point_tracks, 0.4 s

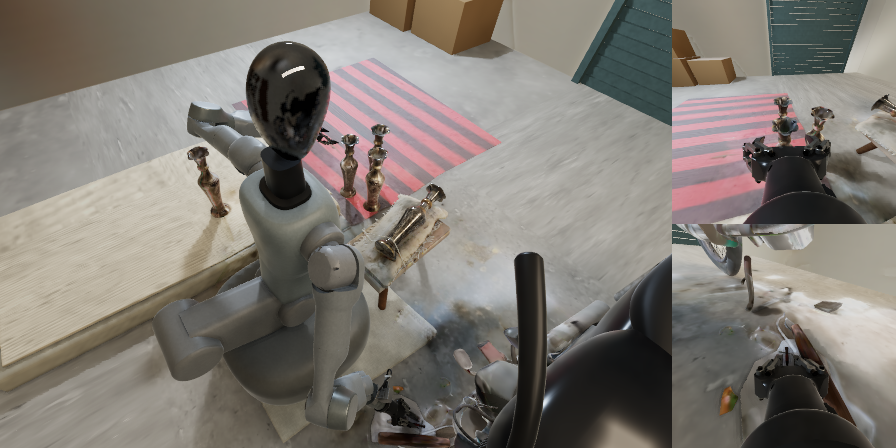R 296 732 1285, 74 60 30, -25 67 -70, 21. L -14 -420 1694, 75 0 66, 48 68 -55, 96. Camera 1479, 0 -63 -78
0: (394.3, 409.6, 1.248)
1: (417.4, 418.2, 1.299)
2: (416.4, 430.0, 1.271)
10: (313.3, 132.7, 1.615)
11: (338.9, 143.8, 1.662)
12: (327.5, 130.6, 1.726)

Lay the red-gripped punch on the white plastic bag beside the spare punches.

0: (391.8, 403.1, 1.196)
1: (416.0, 412.0, 1.248)
2: (414.9, 424.4, 1.219)
10: (313.3, 132.7, 1.615)
11: (338.9, 143.8, 1.662)
12: (327.4, 130.6, 1.726)
